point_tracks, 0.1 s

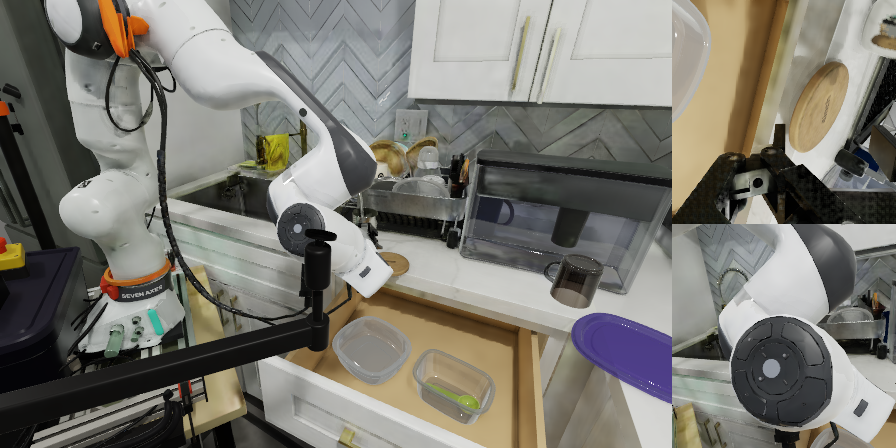R 93 86 709, 41 24 88, 5 -97 24, 64. Camera 664, 0 -91 -42
0: (359.2, 254.3, 0.603)
1: (377.3, 281.5, 0.699)
2: (378.0, 244.2, 0.719)

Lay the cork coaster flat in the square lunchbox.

0: (348.9, 269.9, 0.605)
1: (372.1, 284.3, 0.707)
2: (375.3, 250.8, 0.710)
